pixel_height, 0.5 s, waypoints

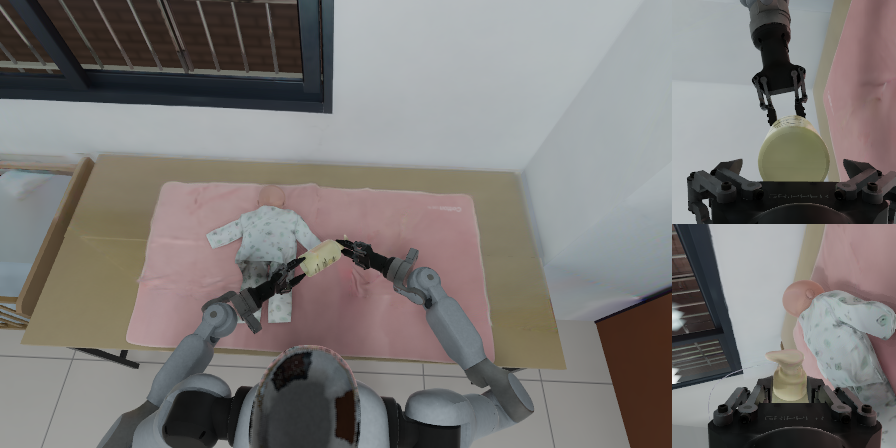R 29 1117 526, -83 22 51, 9 96 -26, 33. L -75 1105 448, 80 8 59, -3 99 -11, 102. Camera 1333, 1 88 47, 100 -2 0

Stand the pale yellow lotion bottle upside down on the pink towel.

R339245216500500500467 L311263225500500500500
